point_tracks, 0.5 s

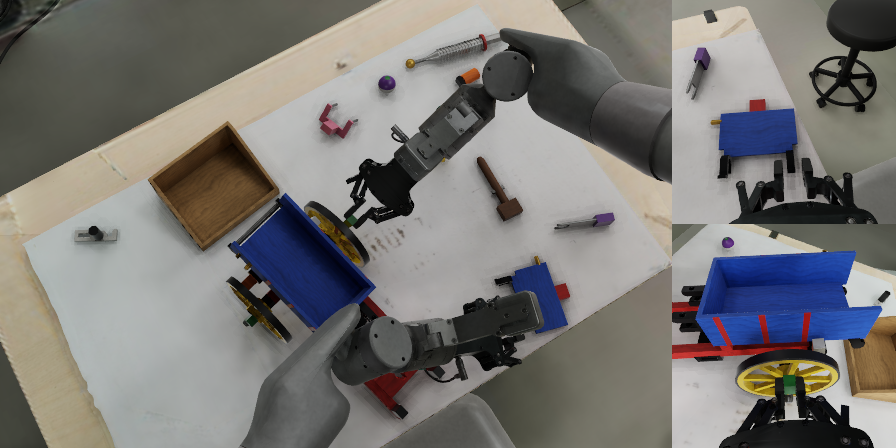R 28 -12 995, -69 66 29, -70 -72 -4, 10. L 231 141 1002, 77 -1 64, 25 92 -30, 18. Camera 1038, 0 -31 -95
0: (424.0, 152.1, 0.961)
1: (365.6, 222.8, 0.996)
2: (349.7, 206.4, 0.994)
10: (449.2, 339.9, 0.926)
11: (515.0, 344.0, 0.996)
12: (505.8, 316.6, 1.008)

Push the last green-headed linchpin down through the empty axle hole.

0: (421.2, 154.5, 0.970)
1: (360.9, 222.0, 1.004)
2: (350.4, 211.3, 1.003)
10: (449.2, 340.0, 0.925)
11: (514.9, 343.7, 0.996)
12: (505.8, 316.8, 1.007)
